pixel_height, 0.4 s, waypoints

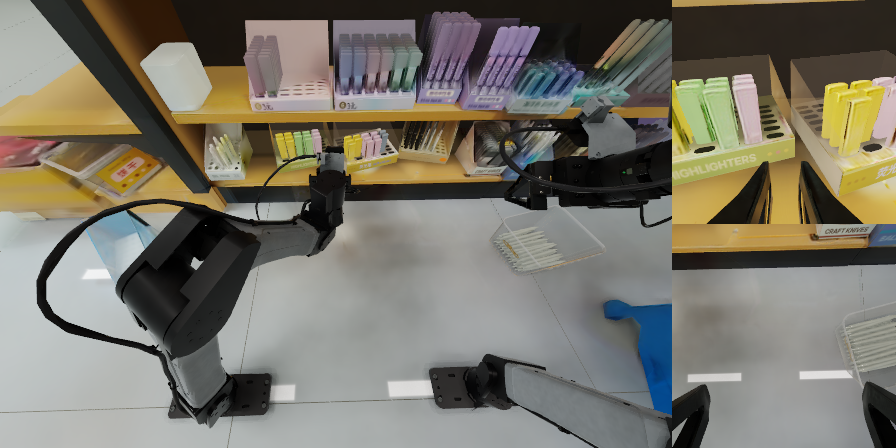R 348 272 239, 0 86 50, 100 -1 2, 98. L -15 399 452, -2 6 100, 100 2 2, 20. Camera 468, 0 84 55, 100 0 0

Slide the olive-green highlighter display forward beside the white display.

R541194196 L334164053498493500501
